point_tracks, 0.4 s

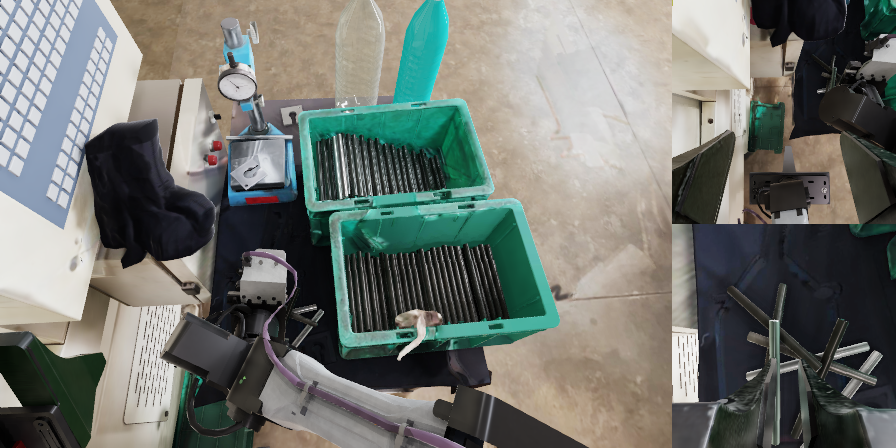R -115 134 637, -4 -44 90, 99 8 8, 18. L -246 115 318, -4 -47 88, 100 -4 2, 87. Camera 706, 0 -44 -90
0: (254.7, 361.0, 0.530)
1: (254.1, 305.1, 0.636)
2: (277.3, 306.4, 0.639)
10: (-107.8, 538.4, 0.212)
11: (100.9, 362.0, 0.319)
12: (-32.2, 367.7, 0.317)

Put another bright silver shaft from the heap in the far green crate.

0: (247.2, 370.4, 0.530)
1: (245.1, 311.8, 0.634)
2: (267.8, 312.7, 0.639)
10: (-107.8, 538.1, 0.212)
11: (101.0, 361.7, 0.319)
12: (-32.2, 367.4, 0.317)
